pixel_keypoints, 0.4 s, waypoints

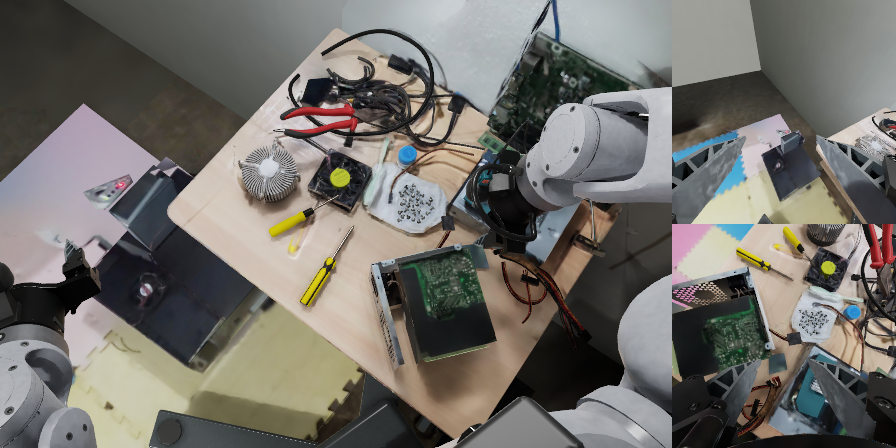R 202 -2 827, -28 30 91, 6 -94 33, 55. L -345 47 666, -37 -50 78, 89 -42 16, 83. Camera 900, 0 -35 -94

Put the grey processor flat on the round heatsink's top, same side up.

R698463519661554512645478515
